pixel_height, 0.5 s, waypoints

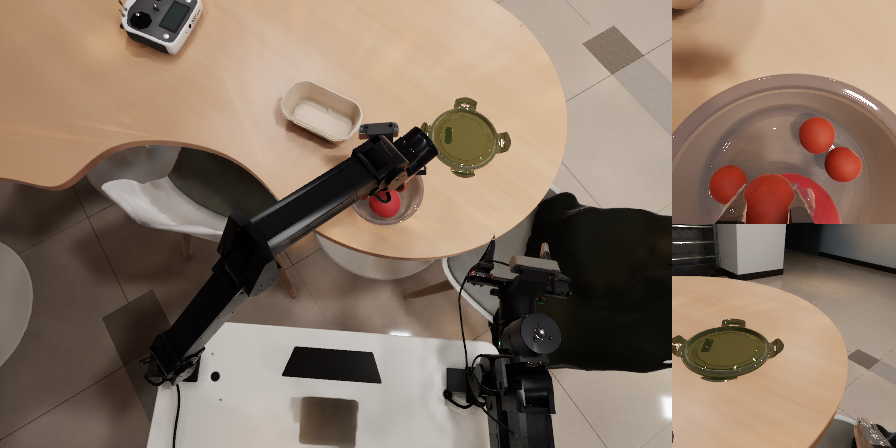R 347 762 199, 19 11 98, 98 -3 -18, 88. L 100 829 370, 2 92 39, 100 -4 5, 19. Camera 915, 1 95 30, 100 -2 0

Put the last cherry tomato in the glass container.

R518248153 L375176035502500503498
